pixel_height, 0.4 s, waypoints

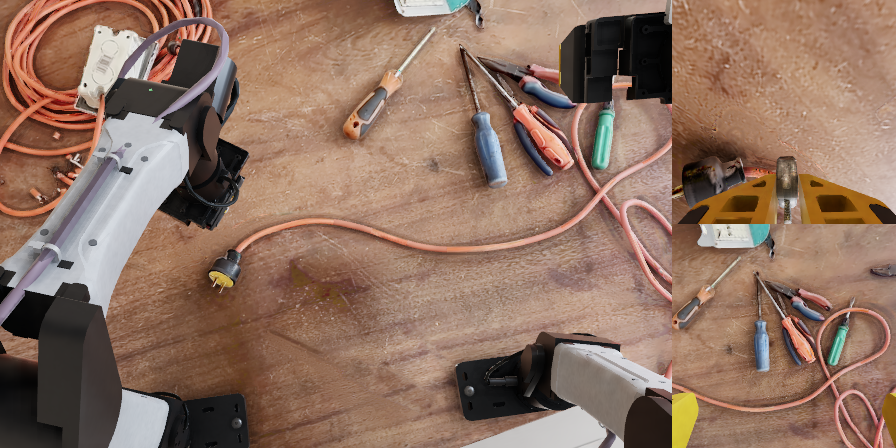R 261 501 264, -5 88 46, 99 1 10, 94. L -147 744 198, -1 100 -5, 45 4 89, 9. Camera 814, 0 97 22, 100 0 0

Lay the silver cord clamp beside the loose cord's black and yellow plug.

R637057313 L207221043503500499495
